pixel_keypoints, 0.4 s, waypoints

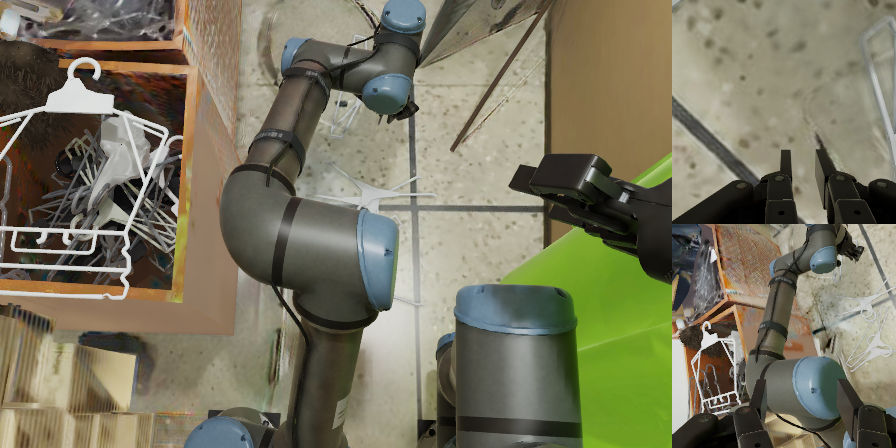R 173 -25 497, -45 -23 87, 75 43 50, 50. L 111 -237 1287, -2 38 93, -71 -66 26, 19. Camera 1211, -2 -30 -95

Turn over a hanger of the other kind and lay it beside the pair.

R841506500683429502728481498 L579375466571409470574429468
